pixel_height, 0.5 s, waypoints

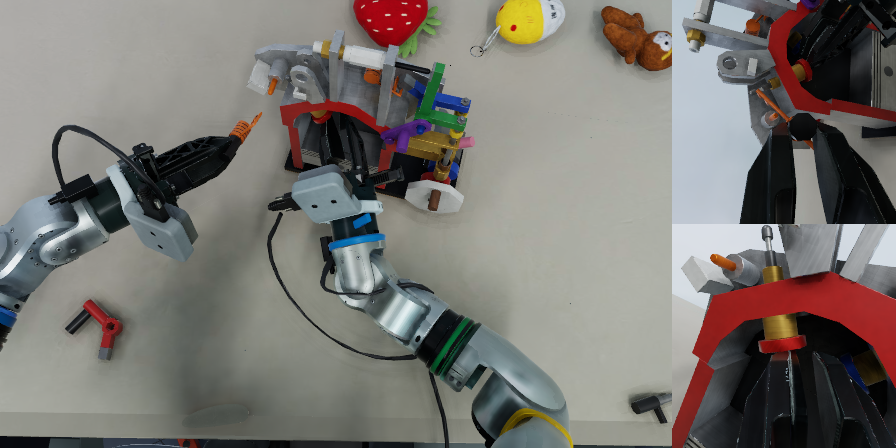R 0 527 322, -17 -23 96, 89 -45 5, 12. L -113 497 271, 83 9 54, 7 96 -27, 12. Camera 663, 0 93 36, 100 0 0

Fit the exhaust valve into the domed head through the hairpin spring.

R336122136500500500499 L242141166528494517488
